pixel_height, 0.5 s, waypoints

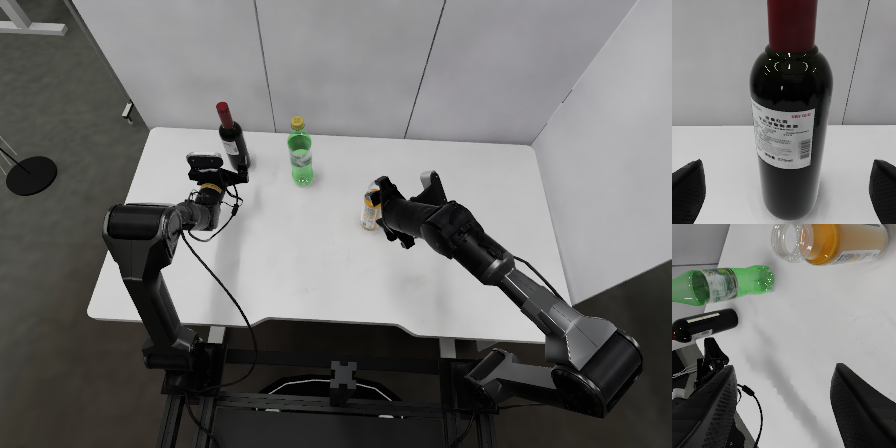R 94 669 385, -38 72 58, 41 69 -60, 51. L -275 816 614, 5 29 95, 100 0 -5, 90. Camera 940, 1 89 46, 100 -2 0

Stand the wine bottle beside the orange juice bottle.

R376207280502499501499 L225157128502500500499
